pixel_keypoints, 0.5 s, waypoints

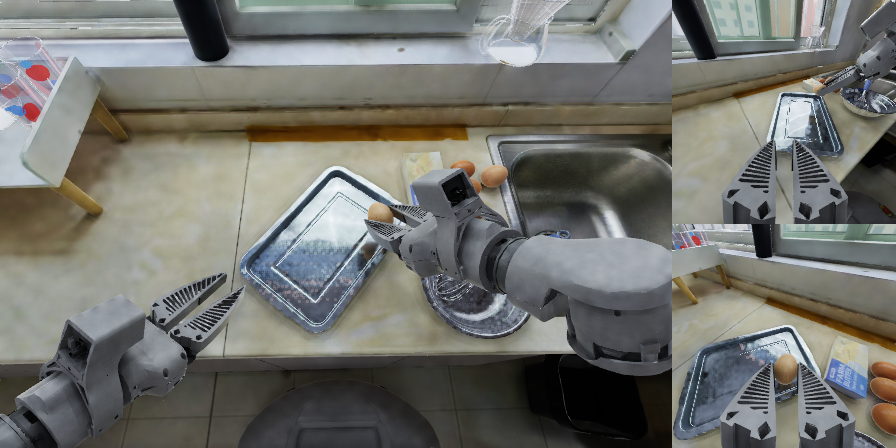R 79 -9 540, -39 -20 90, 83 -49 26, 41. L -163 97 482, 44 -36 83, 85 47 -24, 29. Base. Camera 560, 0 -46 -89

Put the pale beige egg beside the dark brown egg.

R696452531629456548656444535 L322674500406609499380582501
